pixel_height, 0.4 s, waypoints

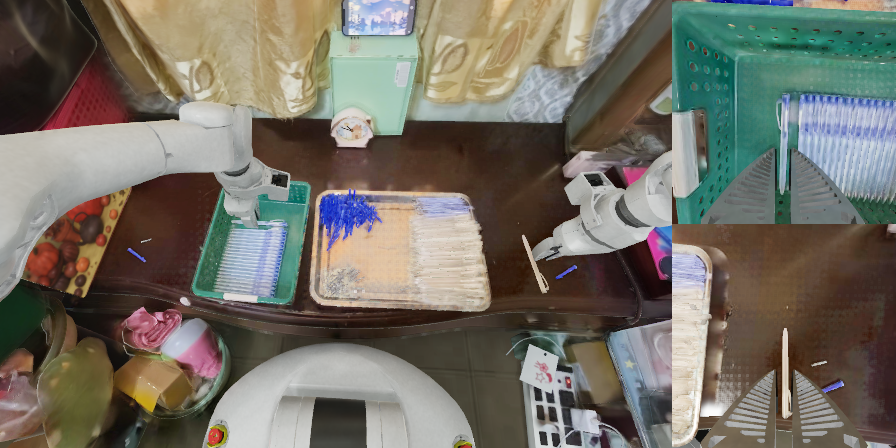R 439 675 269, 0 99 10, 100 0 7, 18. L -216 706 377, -11 99 4, -4 4 -100, 17. Camera 722, -2 89 46, 100 2 0

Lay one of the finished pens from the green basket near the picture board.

R543255046500500500501 L256221016500501500501
